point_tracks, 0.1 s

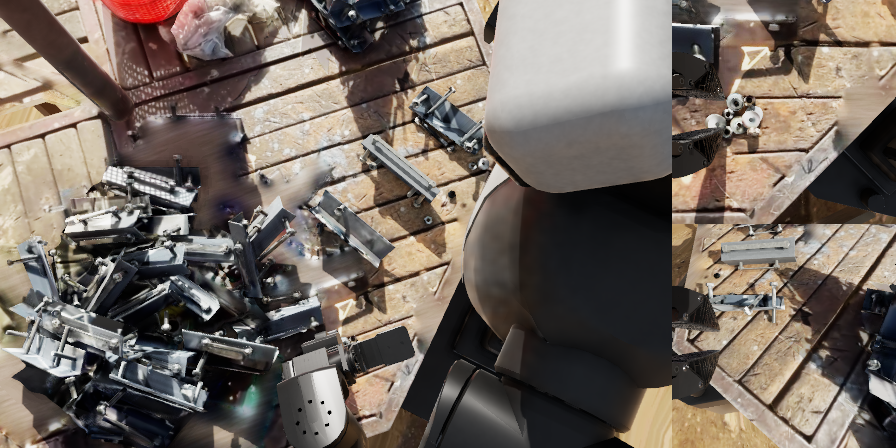R 267 -324 1116, -26 57 78, 54 -59 60, 18. L 7 221 1106, 13 10 99, 31 94 -14, 27. Camera 1165, 0 -17 -99
0: (526.4, -26.5, 1.022)
1: (488.0, 39.1, 1.105)
2: (496.7, 30.0, 1.128)
10: (330.1, 362.4, 0.988)
11: (344.3, 368.2, 1.103)
12: (335.7, 341.5, 1.109)

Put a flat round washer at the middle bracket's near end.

0: (526.4, -26.3, 1.022)
1: (487.9, 39.2, 1.105)
2: (496.7, 30.0, 1.128)
10: (326.2, 365.3, 0.987)
11: (341.1, 371.3, 1.102)
12: (332.4, 345.2, 1.109)
